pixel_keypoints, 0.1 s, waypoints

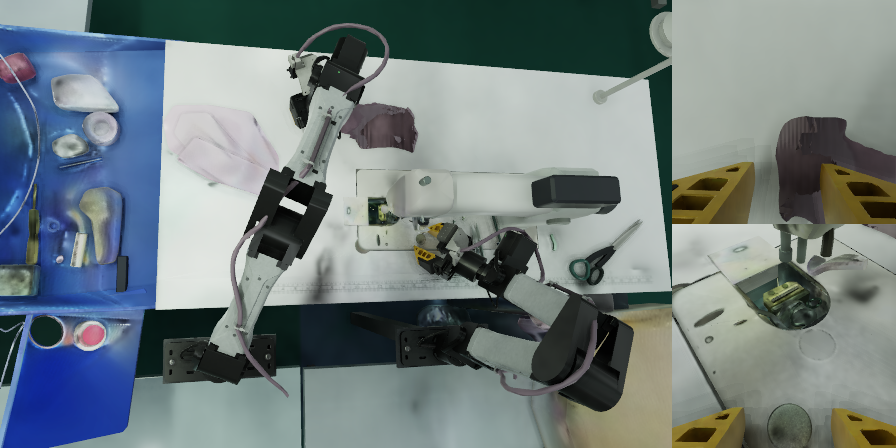R 193 36 986, -77 -45 46, 58 -79 21, 44. L -56 -240 957, -30 -10 95, 89 -39 24, 32. Camera 936, 21 -12 -97

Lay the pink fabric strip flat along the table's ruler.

R637566505580542507594512506 L488322508483331506463341508
